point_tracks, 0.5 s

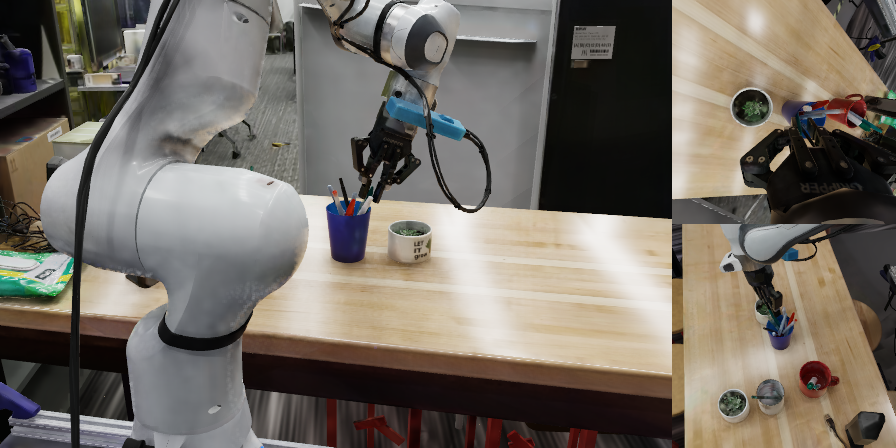R 62 -54 1187, -34 92 20, -89 -24 -37, 24. Camera 529, 0 -92 -38
0: (394.6, 130.0, 1.163)
1: (381.6, 196.8, 1.196)
2: (360.0, 190.4, 1.179)

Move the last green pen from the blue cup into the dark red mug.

0: (395.6, 130.3, 1.165)
1: (380.8, 196.1, 1.199)
2: (363.1, 191.1, 1.185)
